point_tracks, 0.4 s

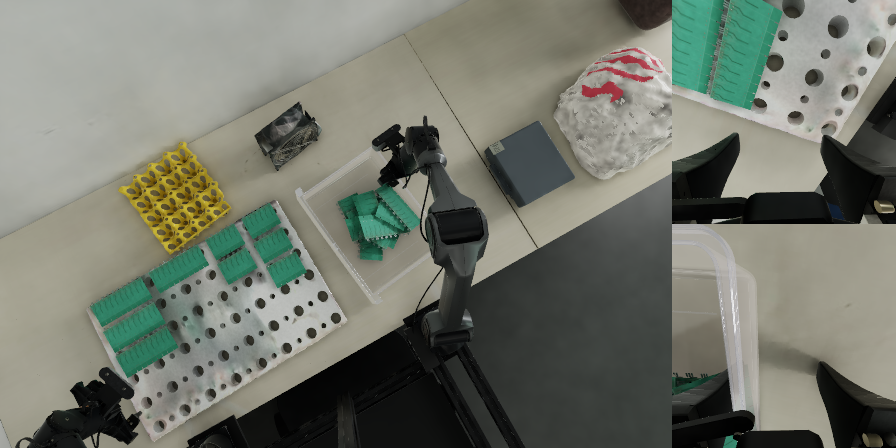R 168 -134 1127, -7 23 97, 79 -58 19, 72. L -472 395 931, 0 17 99, 78 62 -11, 82. Camera 1111, 0 -15 -99
0: (409.8, 156.5, 1.010)
1: (385.7, 183.3, 1.118)
2: (412.2, 164.2, 1.135)
10: (90.1, 419.0, 0.813)
11: (138.3, 418.8, 0.926)
12: (104.9, 388.0, 0.937)

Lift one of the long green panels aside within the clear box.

0: (404.2, 149.8, 1.003)
1: (380.4, 177.6, 1.111)
2: (407.4, 158.2, 1.128)
10: (90.1, 418.9, 0.813)
11: (138.2, 418.8, 0.926)
12: (104.9, 387.9, 0.937)
